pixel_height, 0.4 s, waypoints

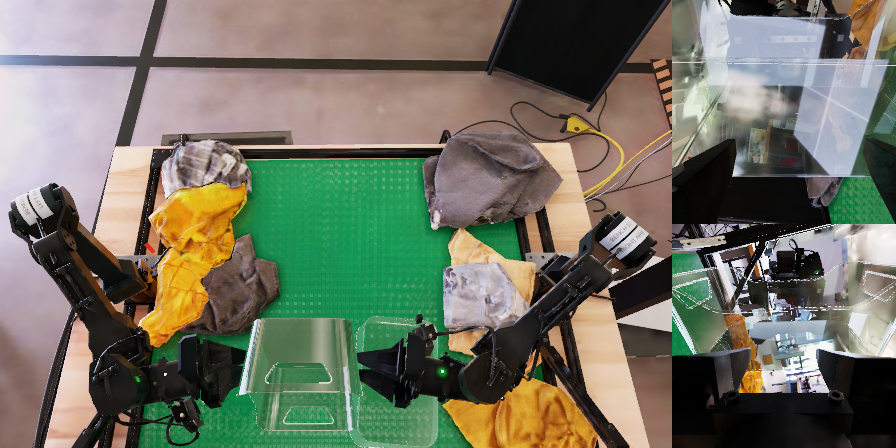R 40 761 100, -99 4 15, -1 -98 21, 66. L -138 759 104, 98 4 19, 0 98 -19, 69. Camera 1024, 0 91 42, 100 0 0

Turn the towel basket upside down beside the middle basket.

R359369265513489502501 L250368265513511499501
